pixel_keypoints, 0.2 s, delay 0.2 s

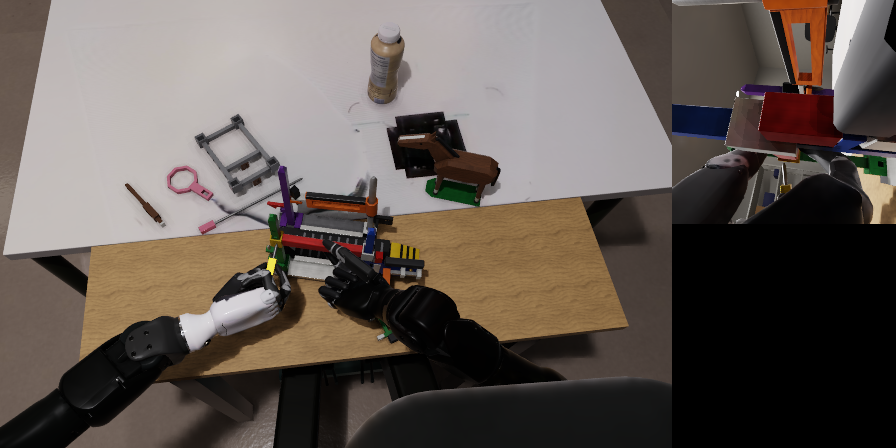R -18 33 823, -69 -71 15, -11 31 95, 22, tips -1 94 171, -1 137 178, -14 100 120, -32 100 120, -50 102 118. L -102 66 805, 22 -71 67, 97 19 -12, 10, tips -1 106 161, -4 137 172, 7 102 116, 26 106 115, 44 111 111. Camera 872, 0 -45 -90

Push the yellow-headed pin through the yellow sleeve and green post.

R541611503490527515489532490t500499500i500500500r500500500 L411656507442561506431557504t500500500i500500500
